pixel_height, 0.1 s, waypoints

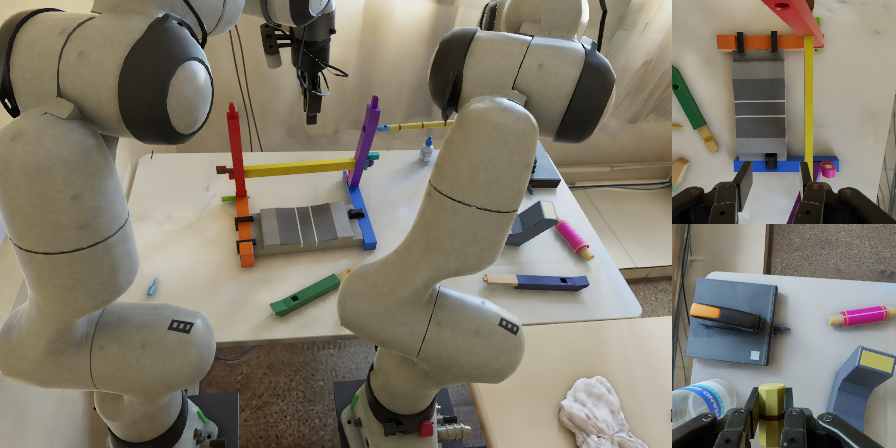R 521 645 967, 25 97 5, 19 0 -98, 23. L -14 599 858, 2 100 -1, -18 1 98, 44. Camera 922, 5 74 67, 100 -7 0

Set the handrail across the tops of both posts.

R533115276501500500478 L311112321501499502501
